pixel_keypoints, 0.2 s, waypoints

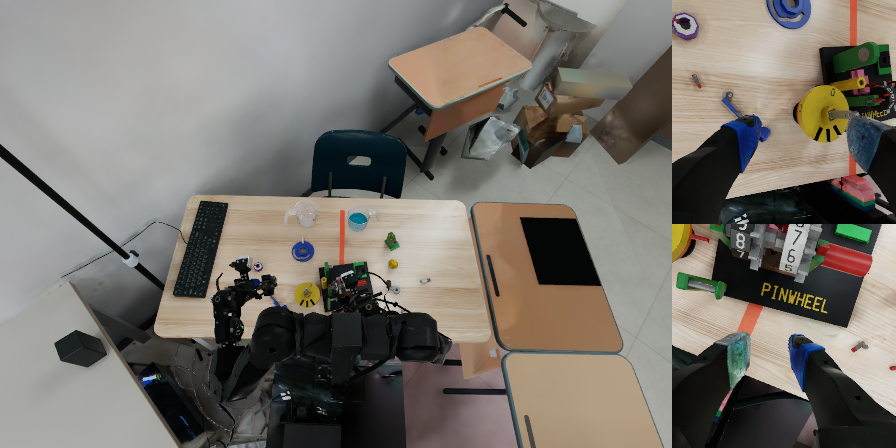R 53 250 1152, -15 11 98, 92 -34 18, 24. L -220 180 1112, 34 -11 93, 92 -17 -36, 55. Camera 1268, 2 -50 -87

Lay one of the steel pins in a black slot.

R533627495521618499531615495 L409601500442582498420586502
